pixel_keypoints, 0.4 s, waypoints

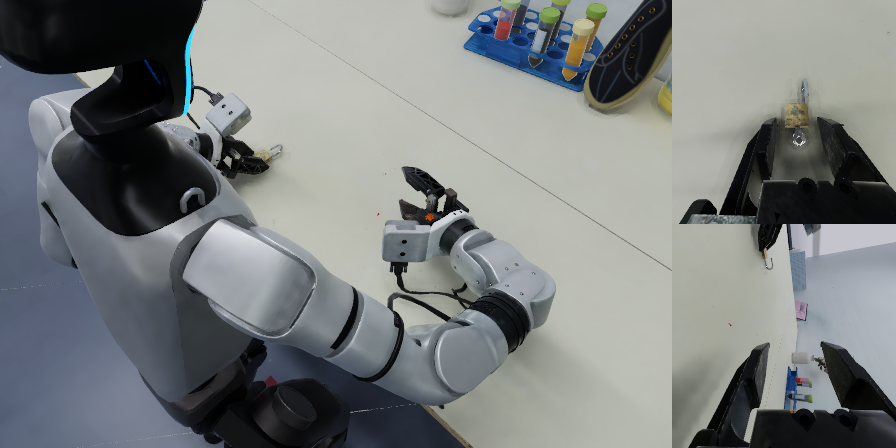R 96 -47 754, -48 -56 68, 1 -77 -64, 49. L -132 -106 914, 62 3 78, 62 60 -51, 41. Camera 669, 0 -61 -79

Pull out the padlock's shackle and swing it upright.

R626525500568480502573414498 L353380484427407481405374484
